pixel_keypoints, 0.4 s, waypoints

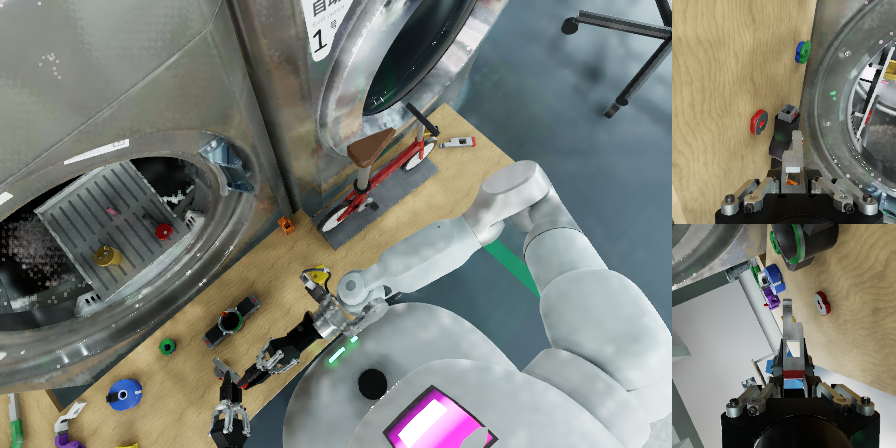R -182 323 797, -77 64 -3, 37 48 79, 24. L -216 318 815, -14 -81 57, -36 -50 -79, 24. Camera 1180, 0 -31 -95

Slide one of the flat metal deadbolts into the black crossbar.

R456681500406735509414739492 L395827499388726493403734505
